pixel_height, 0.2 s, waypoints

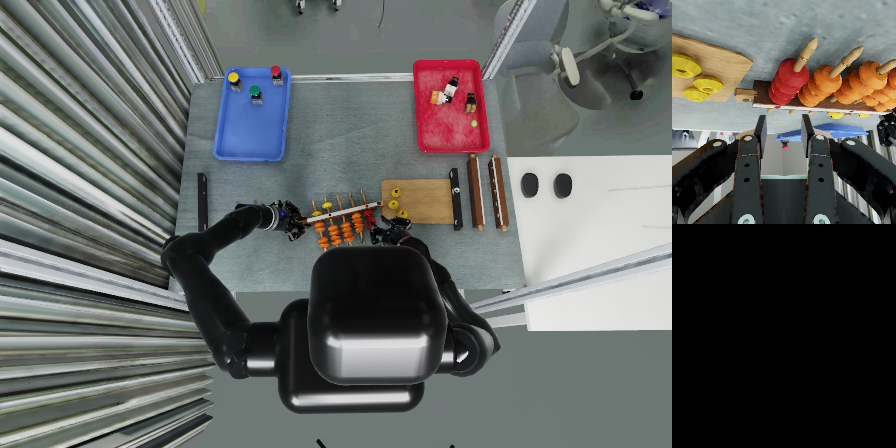R 116 1168 367, -41 63 66, -86 -2 -51, 36. L -118 1231 385, 60 79 16, -25 -1 97, 21. Camera 1247, -1 96 30, 100 2 0

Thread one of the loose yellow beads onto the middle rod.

R390219073506486502506 L307229015499501499479
